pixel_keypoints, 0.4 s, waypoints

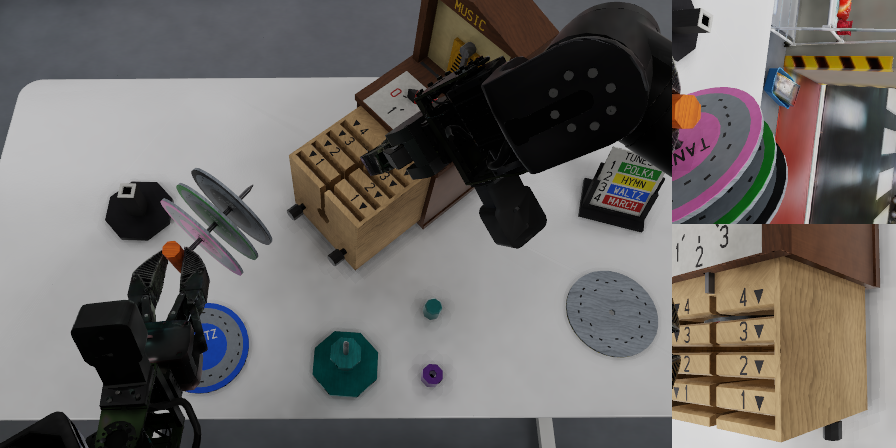R 54 -89 748, -33 1 95, -77 57 -27, 14. L -186 40 705, -6 -67 74, 99 -11 -2, 20. Camera 858, -1 -44 -90

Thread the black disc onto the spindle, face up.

R555432449521423455496452453 L325676500350549500332552500
